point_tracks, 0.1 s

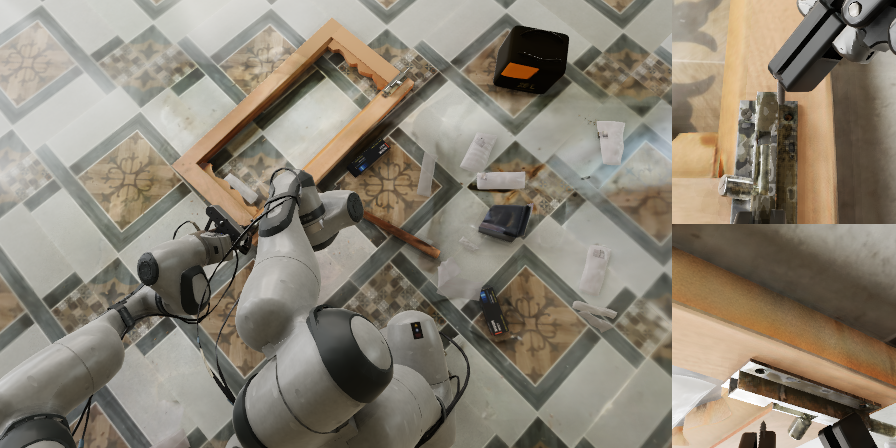R -200 -28 1020, -70 3 72, -16 97 -20, 5. L -264 17 1042, 39 -23 89, 72 67 -14, 12. Camera 1075, 0 -21 -98
0: (293.0, 212.4, 0.934)
1: (269.2, 210.5, 1.022)
2: (267.5, 218.7, 1.017)
10: (221.5, 240.6, 0.935)
11: (252.4, 233.3, 1.040)
12: (245.2, 226.2, 1.044)

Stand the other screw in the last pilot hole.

0: (294.9, 214.3, 0.946)
1: (271.9, 212.5, 1.035)
2: (270.6, 219.1, 1.032)
10: (221.5, 240.6, 0.935)
11: (251.1, 232.0, 1.041)
12: (246.5, 227.5, 1.044)
